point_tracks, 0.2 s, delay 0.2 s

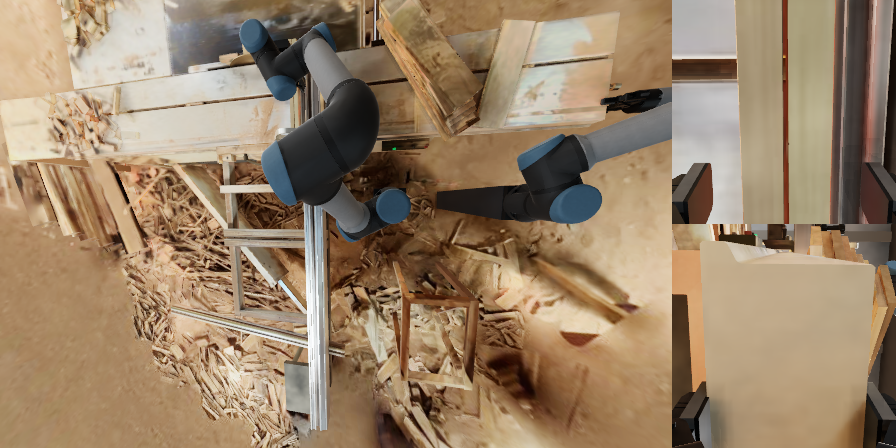R 977 -445 769, -98 0 19, -19 13 -97, 57. L -173 -549 841, 18 -12 98, 98 2 -18, 64. Camera 955, -18 13 -97
0: (636.8, 101.8, 0.747)
1: (586.3, 109.6, 0.807)
2: (608.0, 100.6, 0.732)
10: (280.6, 72.3, 0.724)
11: (303.5, 88.9, 0.833)
12: (284.1, 91.0, 0.849)

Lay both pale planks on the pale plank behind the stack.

0: (636.8, 101.8, 0.747)
1: (591.5, 107.4, 0.787)
2: (601.9, 103.1, 0.752)
10: (280.3, 72.7, 0.725)
11: (303.2, 89.1, 0.835)
12: (283.9, 91.3, 0.850)
